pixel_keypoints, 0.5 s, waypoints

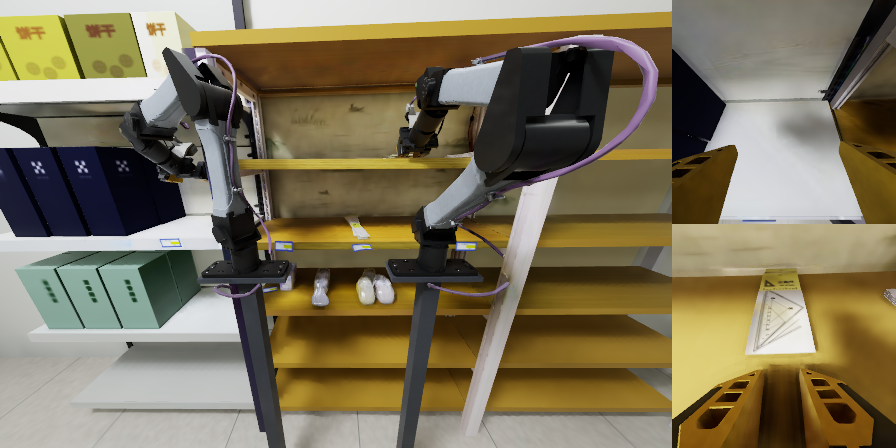R 235 -226 644, 2 22 98, 100 0 -2, 30. L -504 -161 709, 2 28 96, 100 -3 -1, 93. Camera 264, -2 -95 -31

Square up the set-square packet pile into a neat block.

R580363585561398570573398570 L331403500376432500342433500
